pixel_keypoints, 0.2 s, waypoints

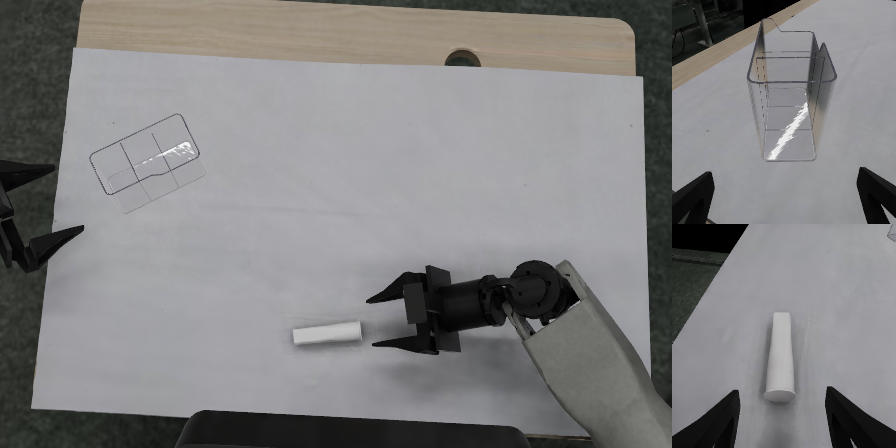R 55 123 1224, -88 21 43, -12 -96 24, 52. L -352 -30 1250, 84 -34 43, 46 86 -21, 89. Camera 1272, 0 -24 -97

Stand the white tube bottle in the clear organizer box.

R621628513537696512531608513 L139513500
